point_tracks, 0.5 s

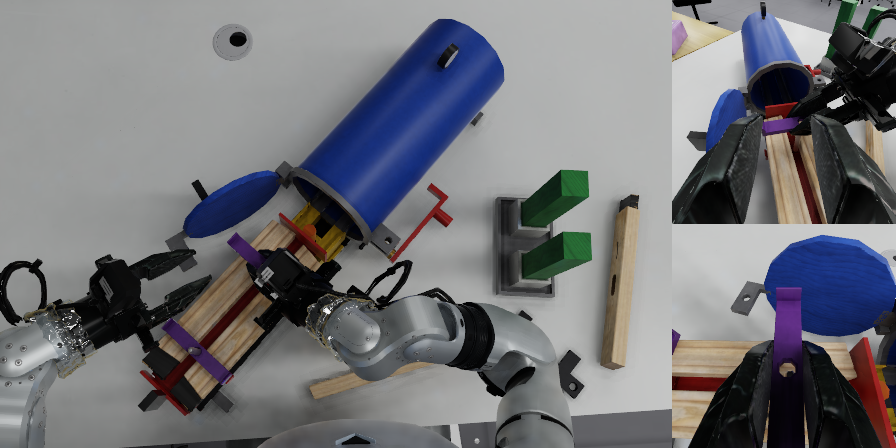R -87 44 699, -67 -42 61, 65 -73 21, 16. L -145 46 621, 78 -43 45, 58 78 -25, 28. Camera 839, 0 -23 -97
0: (329.4, 317.1, 0.626)
1: (248.8, 274.4, 0.695)
2: (270.3, 251.1, 0.703)
10: (77.8, 330.1, 0.567)
11: (205.5, 288.7, 0.615)
12: (180.7, 250.6, 0.627)

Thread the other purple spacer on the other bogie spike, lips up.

0: (329.6, 319.3, 0.641)
1: (255.1, 271.3, 0.711)
2: (267.1, 258.2, 0.716)
10: (77.8, 330.1, 0.567)
11: (205.7, 289.2, 0.615)
12: (180.3, 250.1, 0.628)
